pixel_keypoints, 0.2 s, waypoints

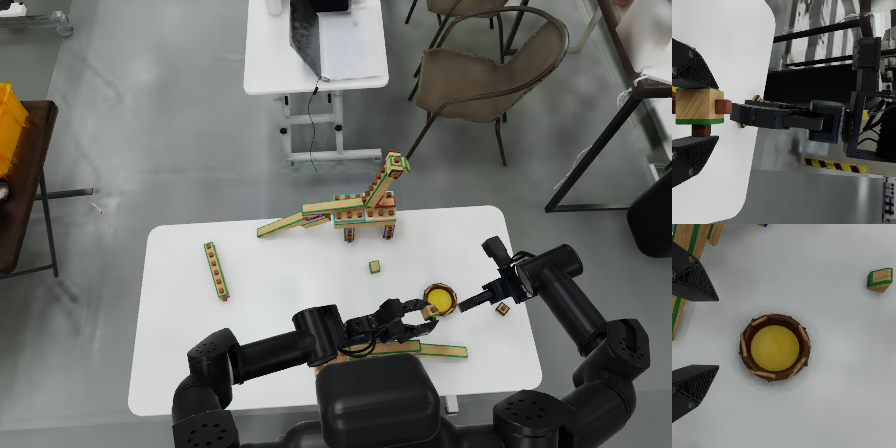R 374 228 1378, -40 43 81, 83 -21 52, 59. L 248 240 1293, 86 -8 50, 33 84 -43, 42. Camera 1464, -1 -45 -89

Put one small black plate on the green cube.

R665597507632626511649611506 L557648501594641508591631494
